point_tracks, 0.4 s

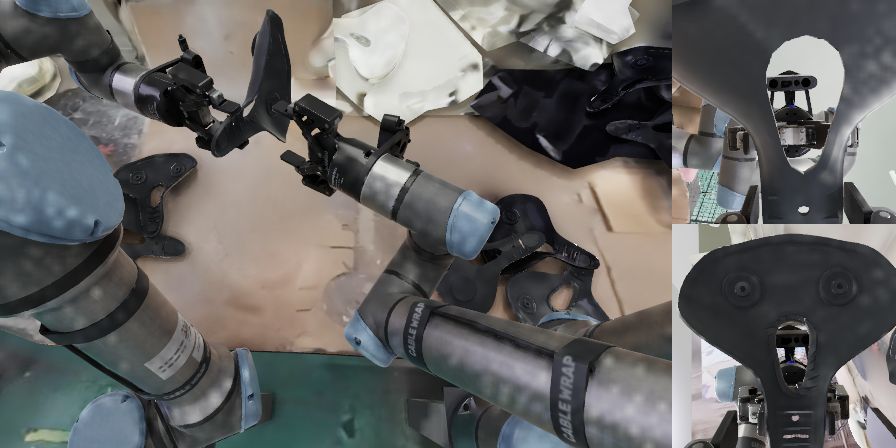R -84 -140 497, -81 -48 34, -2 60 80, 87. L -149 -148 499, 89 38 -25, 2 -58 -81, 61. Camera 753, -3 -45 -89
0: (345.5, 164.0, 0.457)
1: (275.6, 99.2, 0.454)
2: (284.0, 157.9, 0.540)
10: (177.6, 103.8, 0.530)
11: (231.7, 103.4, 0.467)
12: (243.5, 147.4, 0.532)

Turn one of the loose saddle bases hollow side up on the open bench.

0: (314.3, 148.3, 0.473)
1: (246.9, 85.6, 0.471)
2: (259.9, 144.7, 0.557)
10: (177.7, 103.9, 0.531)
11: (235.0, 115.6, 0.484)
12: (240.9, 137.4, 0.516)
